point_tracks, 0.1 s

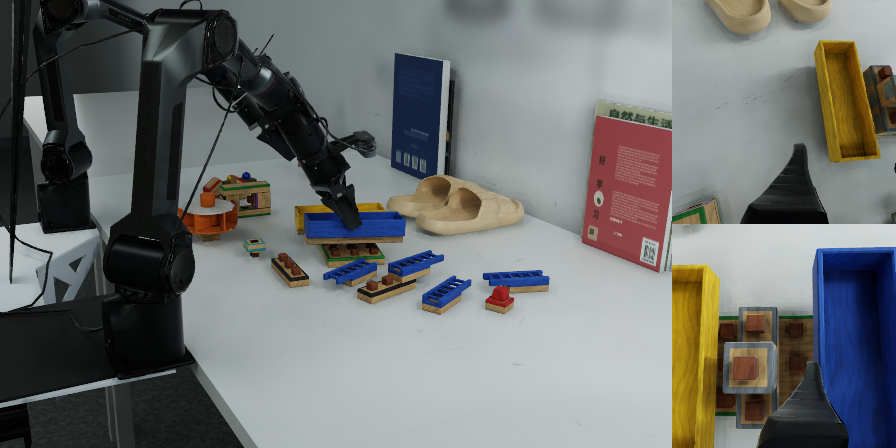R 24 -12 1247, 47 82 33, 18 28 -94, 52. L -84 -133 1391, 64 75 20, 9 18 -98, 60. Camera 451, 1 -95 -30
0: (315.2, 153.7, 1.207)
1: (346.3, 210.5, 1.280)
2: (354.9, 222.5, 1.213)
10: (246.4, 99.3, 1.367)
11: (290.7, 152.7, 1.352)
12: (289.2, 148.9, 1.430)

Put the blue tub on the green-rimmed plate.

0: (315.3, 156.1, 1.210)
1: (349.7, 214.7, 1.266)
2: (353.6, 220.1, 1.237)
10: (246.5, 99.3, 1.367)
11: (290.8, 152.7, 1.352)
12: (289.2, 148.9, 1.430)
